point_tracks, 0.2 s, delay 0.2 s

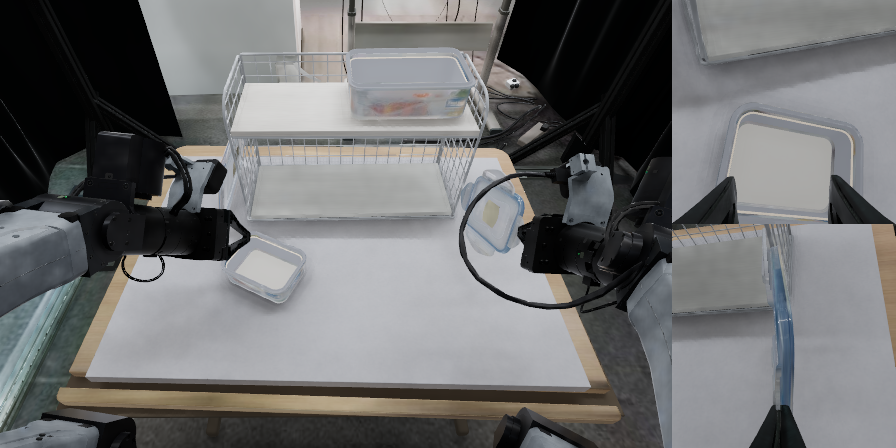R 258 12 532, -17 -17 97, 98 5 18, 1. L -158 17 585, 41 7 91, 91 3 -42, 46. Camera 565, 0 -66 -75
0: (599.1, 254.1, 0.416)
1: (519.4, 232.2, 0.531)
2: (533.2, 233.0, 0.534)
10: (164.4, 231.6, 0.476)
11: (247.9, 236.4, 0.571)
12: (212.3, 234.6, 0.599)

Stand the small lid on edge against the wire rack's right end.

0: (572.9, 228.6, 0.499)
1: (532.2, 206.0, 0.614)
2: (545.9, 205.2, 0.611)
10: (173.3, 224.2, 0.484)
11: (248.8, 232.7, 0.586)
12: (213.8, 222.5, 0.608)
